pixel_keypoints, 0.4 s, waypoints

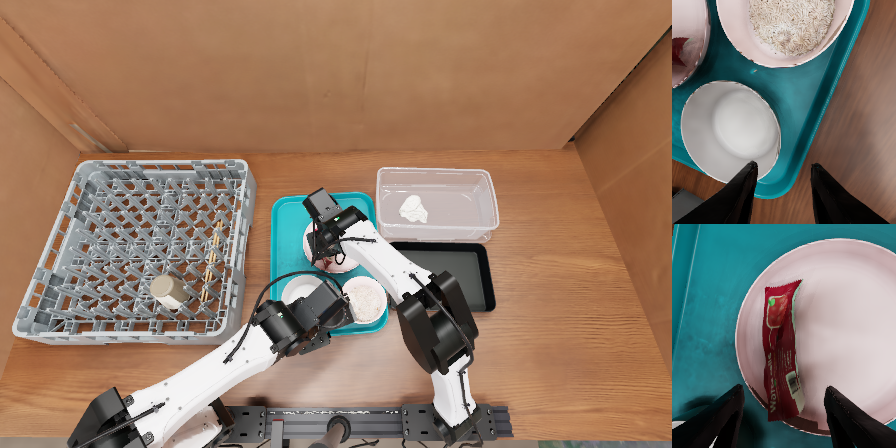R -25 55 883, -18 21 96, 93 -28 24, 49. L -48 219 772, 13 19 97, 36 90 -23, 37. Camera 905, -1 -45 -90

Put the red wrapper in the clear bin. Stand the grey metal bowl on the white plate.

R494529577476544568497534565 L470649609483659596474626593
